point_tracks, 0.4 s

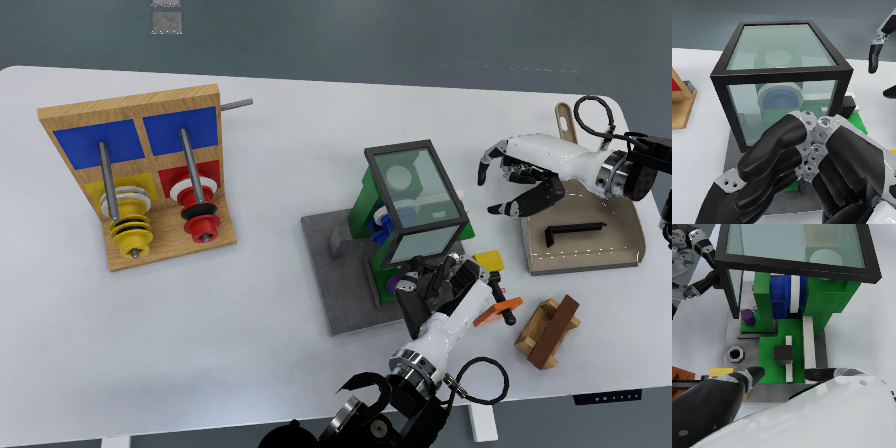R 214 -41 707, -74 41 52, -26 -90 35, 34, tips -34 97 197, -37 155 216, -44 110 161, -64 116 153, -85 122 146. L 114 54 661, -25 -52 82, 97 -10 23, 0, tips 41 119 192, 43 156 203, 46 120 151, 68 124 144, 89 128 137. Camera 762, 18 -40 -90
0: (571.4, 153.7, 0.644)
1: (494.3, 212.0, 0.697)
2: (480.4, 178.1, 0.716)
3: (-0.034, 0.097, 0.197)
4: (-0.037, 0.155, 0.216)
5: (-0.044, 0.110, 0.161)
6: (-0.064, 0.116, 0.153)
7: (-0.085, 0.122, 0.146)
10: (464.4, 327.7, 0.563)
11: (429.4, 264.2, 0.663)
12: (415.4, 266.1, 0.659)
13: (0.041, 0.119, 0.192)
14: (0.043, 0.156, 0.203)
15: (0.046, 0.120, 0.151)
16: (0.068, 0.124, 0.144)
17: (0.089, 0.128, 0.137)

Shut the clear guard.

0: (571.5, 153.7, 0.644)
1: (494.8, 213.2, 0.697)
2: (480.1, 176.9, 0.717)
10: (457.1, 325.5, 0.578)
11: (423.6, 265.0, 0.680)
12: (409.9, 266.8, 0.675)
